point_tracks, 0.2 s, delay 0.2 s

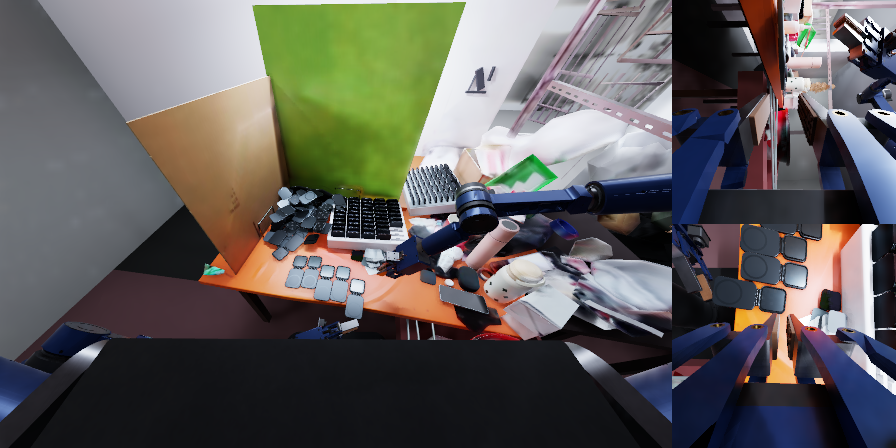R 153 158 629, -41 50 77, 14 -79 59, 7. L 56 333 615, 95 -22 20, -1 -68 -73, 30. Base. Camera 682, 0 -68 -73
0: (406.7, 258.3, 0.537)
1: (381.8, 275.1, 0.621)
2: (381.7, 267.3, 0.637)
10: (317.5, 338.5, 0.591)
11: (353.7, 323.5, 0.597)
12: (352.8, 327.9, 0.633)
base: (0.000, 0.000, 0.000)

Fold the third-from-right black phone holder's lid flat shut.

0: (407.3, 254.7, 0.528)
1: (381.3, 277.6, 0.598)
2: (380.5, 261.1, 0.634)
10: (318.2, 333.5, 0.600)
11: (353.8, 318.8, 0.606)
12: (352.9, 323.4, 0.643)
